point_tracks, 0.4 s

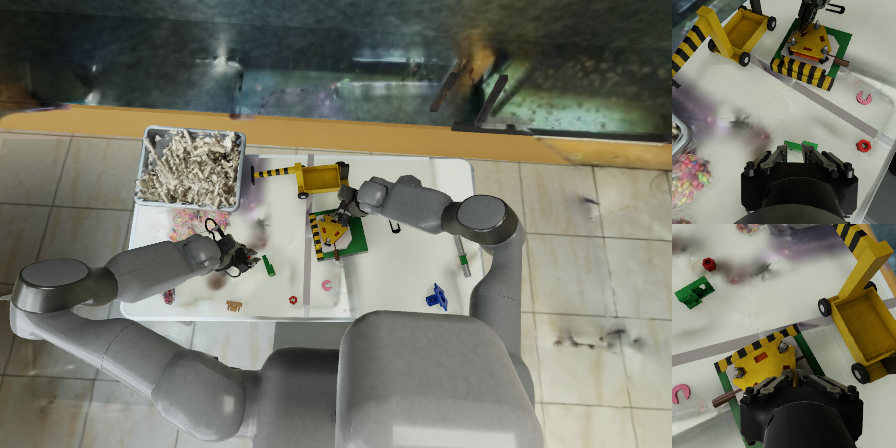R -4 -20 1381, -37 19 91, 26 -92 30, 8. L -245 101 1288, 33 5 94, 57 78 -25, 23. Camera 1388, 1 -31 -95
0: (349.0, 210.0, 1.272)
1: (333.7, 222.0, 1.377)
2: (335.9, 214.3, 1.386)
10: (235.5, 257.4, 1.175)
11: (260.9, 262.1, 1.283)
12: (253.6, 251.0, 1.294)

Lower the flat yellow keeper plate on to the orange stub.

0: (348.8, 210.5, 1.277)
1: (333.8, 221.3, 1.383)
2: (335.4, 215.8, 1.389)
10: (235.5, 257.3, 1.175)
11: (260.9, 262.1, 1.283)
12: (253.5, 250.9, 1.294)
